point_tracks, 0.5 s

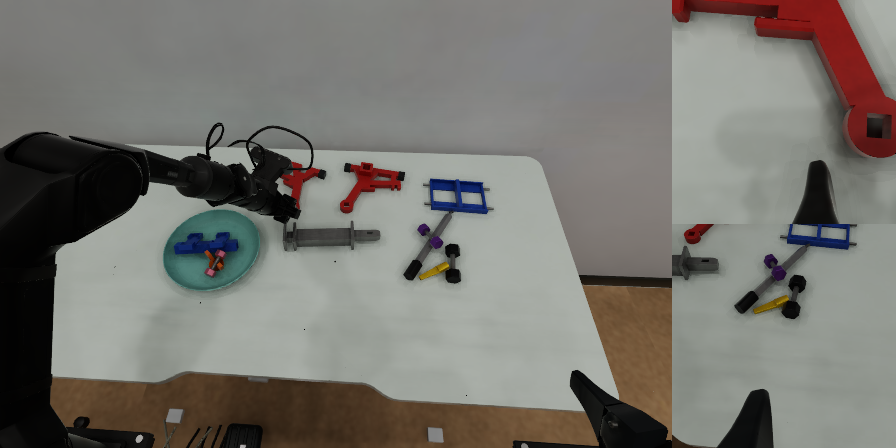R 280 147 328, -4 -27 96, 100 -7 3, 99. L -119 -41 777, 26 10 96, 88 39 -28, 53. Camera 658, 0 -58 -82
0: (809.9, 523.0, 0.213)
1: (575.0, 387.4, 0.326)
2: (700.1, 377.6, 0.329)
10: (255.8, 196.0, 0.661)
11: (296.0, 211.7, 0.766)
12: (268.2, 199.3, 0.787)

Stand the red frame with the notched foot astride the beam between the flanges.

10: (258.5, 195.0, 0.662)
11: (298.4, 210.2, 0.768)
12: (270.8, 198.0, 0.788)
